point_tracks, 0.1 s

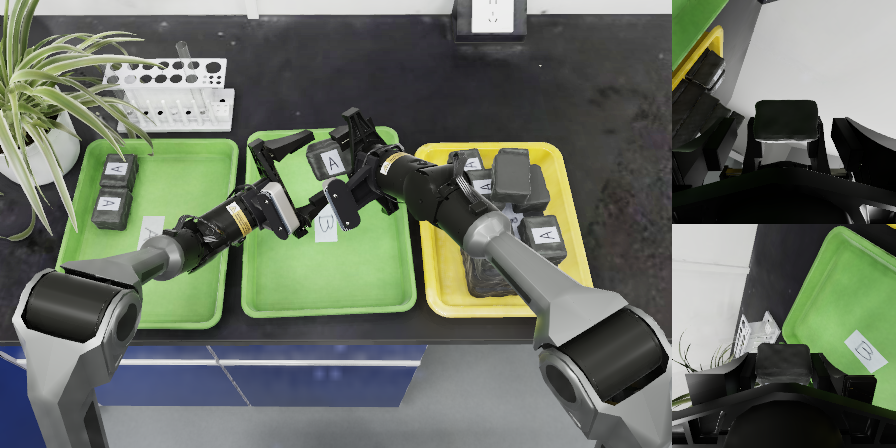R 17 -104 849, -47 -30 83, 37 79 49, 53. L -28 -86 856, 79 -54 28, -36 -79 -50, 84. Camera 896, -1 -48 -88
0: (391.8, 171.8, 0.749)
1: (338.6, 132.5, 0.831)
2: (356.2, 174.1, 0.866)
10: (250.1, 208.8, 0.822)
11: (303.6, 136.3, 0.830)
12: (329.6, 194.9, 0.882)

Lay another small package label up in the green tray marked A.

0: (391.8, 171.9, 0.749)
1: (343.7, 144.7, 0.841)
2: (351.4, 162.8, 0.856)
10: (254.5, 206.1, 0.823)
11: (307.5, 133.5, 0.833)
12: (333.6, 193.0, 0.884)
